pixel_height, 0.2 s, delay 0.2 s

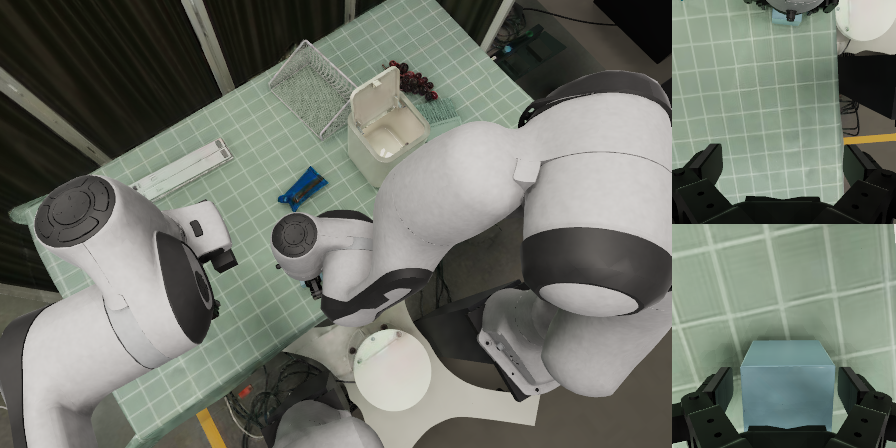R -64 936 150, 0 100 -1, 38 -1 -93, 72. L -213 660 92, 2 100 -4, 46 -4 -89, 85. Camera 964, 0 96 27, 100 0 0

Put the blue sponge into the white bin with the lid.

R308272027501499501440
